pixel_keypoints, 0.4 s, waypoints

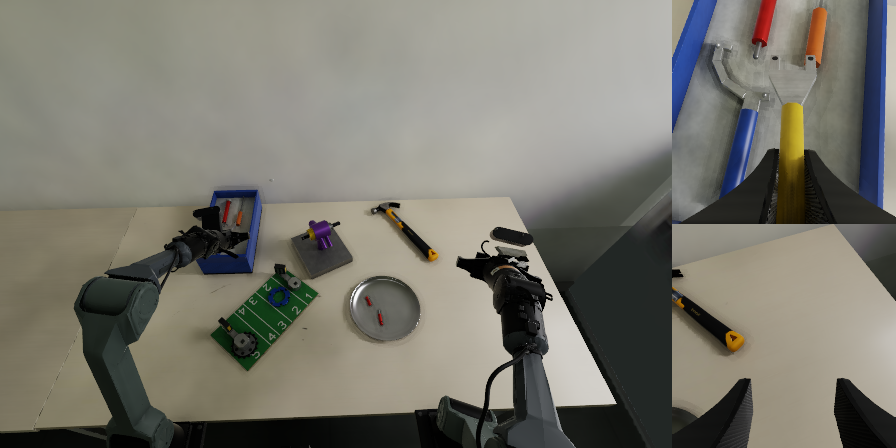R 351 87 747, 25 -13 96, 94 25 -21, 47. L -322 48 986, -5 3 100, 98 -19 5, 12. Camera 895, 0 -64 -77

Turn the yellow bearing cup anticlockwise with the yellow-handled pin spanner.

R668581500642552499669563501 L388533518404530515397531516
